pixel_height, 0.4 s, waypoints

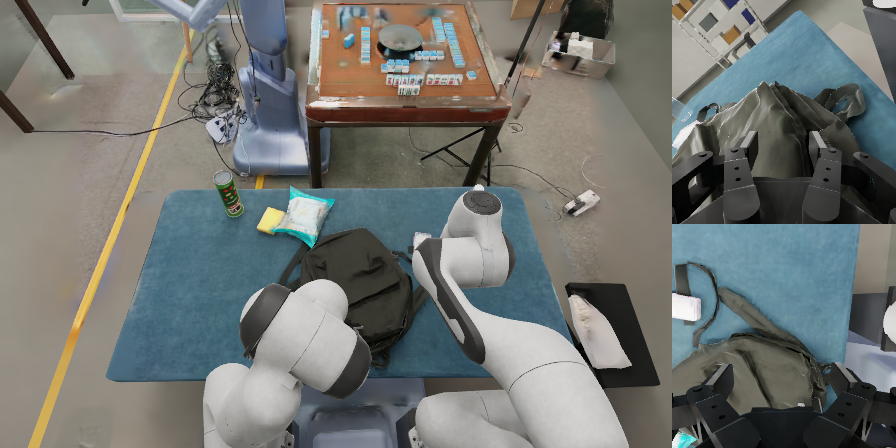R 271 911 425, 1 100 0, 5 0 -100, 85. L 58 1164 346, 89 40 20, -8 58 -81, 46. Camera 1226, 0 84 54, 100 0 0

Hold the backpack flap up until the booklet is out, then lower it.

L356336056496500501500
